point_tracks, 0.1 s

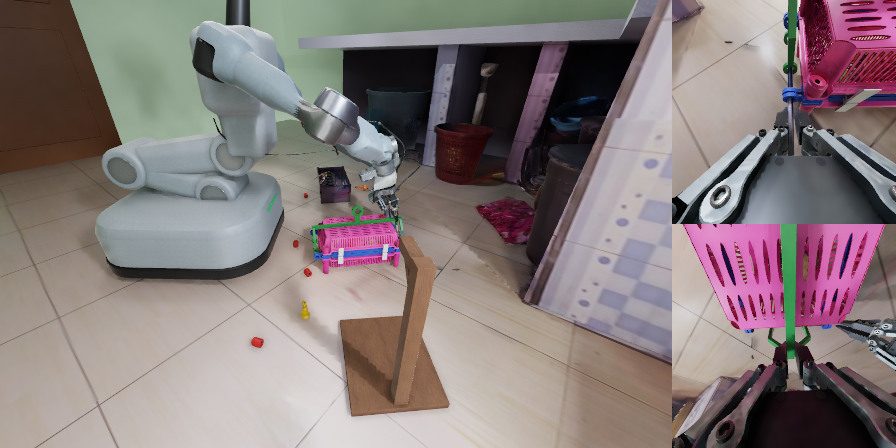R 237 -21 1143, 31 80 51, -15 -49 86, 11. L 240 -11 1281, 14 97 -22, -99 11 -12, 9. Camera 712, 0 -87 -49
0: (389.5, 192.6, 1.082)
1: (397.2, 220.5, 1.130)
2: (394.6, 216.8, 1.157)
10: (385.3, 195.9, 1.307)
11: (386.8, 221.8, 1.279)
12: (393.1, 221.1, 1.283)

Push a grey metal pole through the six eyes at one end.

0: (389.5, 192.6, 1.082)
1: (396.7, 219.8, 1.135)
2: (395.0, 217.4, 1.152)
10: (385.1, 195.9, 1.308)
11: (385.5, 221.9, 1.279)
12: (394.2, 220.9, 1.284)
